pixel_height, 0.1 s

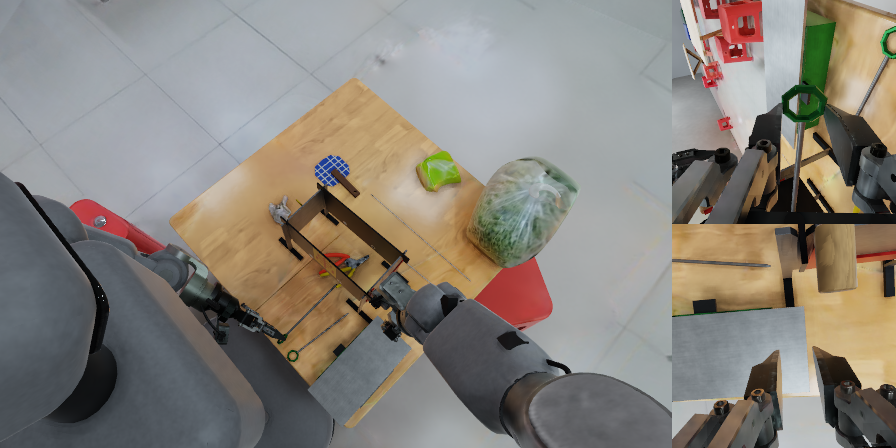R 118 926 146, -13 98 12, 68 0 73, 24. L -131 982 120, 79 47 -40, -35 87 34, 29. Camera 1111, 0 93 38, 100 0 0

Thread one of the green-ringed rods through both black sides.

R389321185500500500501 L281336101500500501471
